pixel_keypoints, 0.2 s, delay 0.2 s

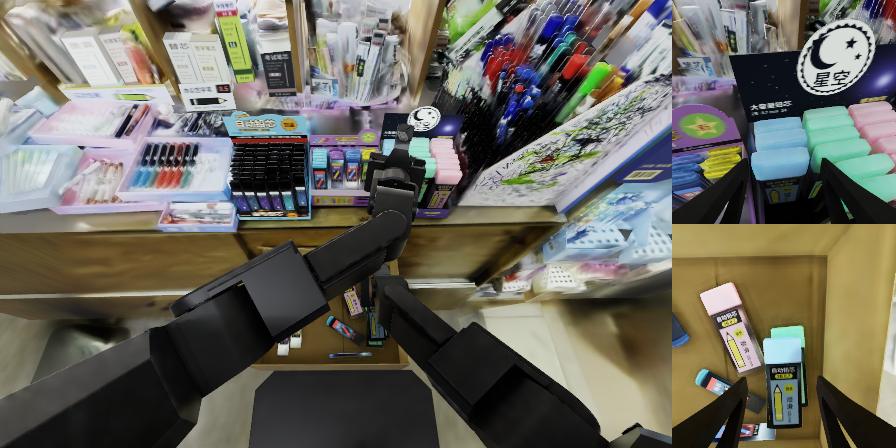R 108 181 777, 0 28 96, 100 0 0, 53. L 121 -133 609, 19 -62 76, 98 17 -10, 55. Base. Camera 882, 0 -50 -86

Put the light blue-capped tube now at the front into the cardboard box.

R548600500529604500554604500 L555449503577408502538399503
